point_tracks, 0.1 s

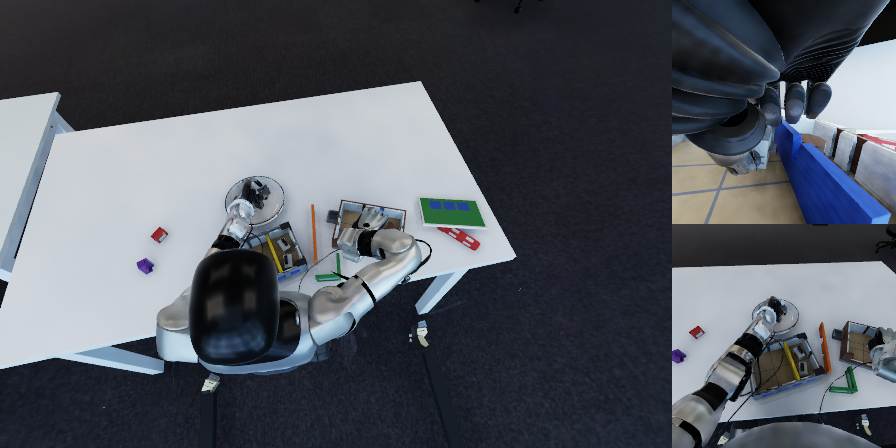R 97 -1 922, 17 20 97, -42 90 -11, 23, tips -11 -79 133, -12 -115 131, 0 -81 80, 14 -82 76, 29 -85 72. L -226 -103 984, 60 -9 79, -56 -76 33, 32, tips -7 70 135, -10 115 132, 0 80 79, 14 84 74, 31 84 74. Camera 831, 0 -50 -87
0: (366.3, 214.5, 0.806)
1: (372.5, 217.1, 0.925)
2: (366.4, 230.5, 0.920)
3: (-0.011, -0.079, 0.133)
4: (-0.012, -0.115, 0.131)
5: (0.000, -0.081, 0.080)
6: (0.014, -0.082, 0.076)
7: (0.029, -0.085, 0.072)
10: (229.5, 191.3, 0.889)
11: (259.1, 184.7, 0.992)
12: (267.2, 197.0, 0.975)
13: (-0.007, 0.070, 0.135)
14: (-0.010, 0.115, 0.132)
15: (0.000, 0.080, 0.079)
16: (0.014, 0.084, 0.074)
17: (0.031, 0.084, 0.074)

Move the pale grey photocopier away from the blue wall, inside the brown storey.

0: (365.9, 214.0, 0.805)
1: (370.6, 220.2, 0.922)
2: (367.8, 226.4, 0.919)
10: (229.5, 191.2, 0.888)
11: (258.7, 184.1, 0.993)
12: (267.6, 197.5, 0.974)
13: (-0.007, 0.071, 0.135)
